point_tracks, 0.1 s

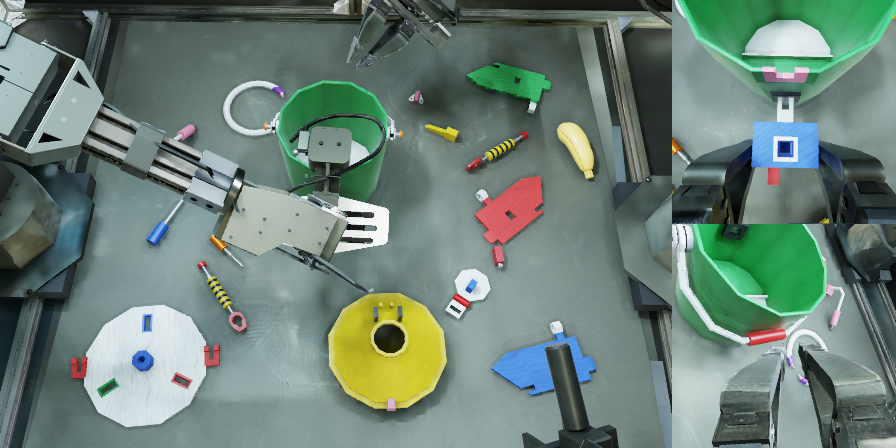R 30 -228 883, -64 74 23, -75 -52 -40, 9. L -13 1 851, 2 -6 100, 100 4 -2, 44. Camera 836, -1 -44 -90
0: (415.0, -12.1, 0.856)
1: (365.1, 65.8, 0.889)
2: (349.5, 52.6, 0.877)
10: (322.8, 231.8, 0.731)
11: (350.2, 225.9, 0.851)
12: (302.6, 223.8, 0.852)

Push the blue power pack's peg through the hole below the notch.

0: (411.4, -1.1, 0.878)
1: (362.3, 74.2, 0.909)
2: (347.6, 61.6, 0.897)
10: (324.2, 228.6, 0.733)
11: (334.7, 222.7, 0.853)
12: (319.8, 222.1, 0.853)
